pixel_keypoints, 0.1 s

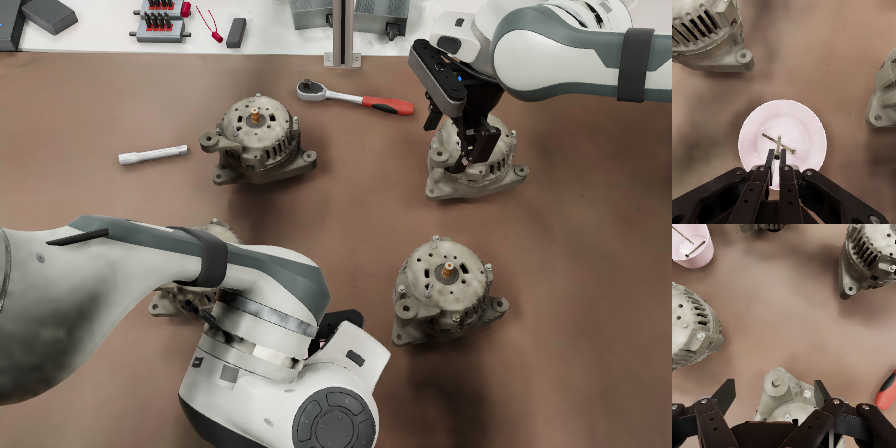R 166 -116 959, -24 60 76, -38 -78 50, 88. L -30 220 844, -8 14 99, 99 -14 10, 9. Camera 911, 0 -54 -84

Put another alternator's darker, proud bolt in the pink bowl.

R637302501622430499588352502 L484764518487743515473746516
